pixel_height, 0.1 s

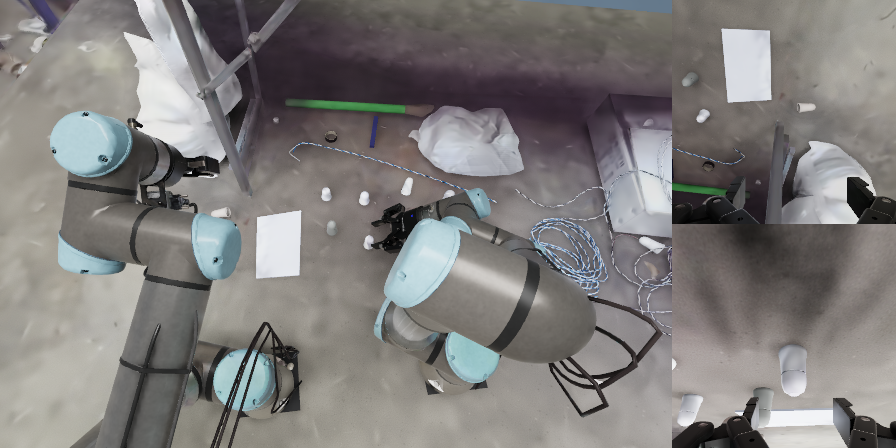R 91 936 461, -77 64 4, -6 0 -100, 66. L -312 579 429, -6 87 50, -100 -1 -10, 88. Camera 1007, -2 88 47, 100 2 0

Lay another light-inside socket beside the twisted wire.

R373237057500500500499
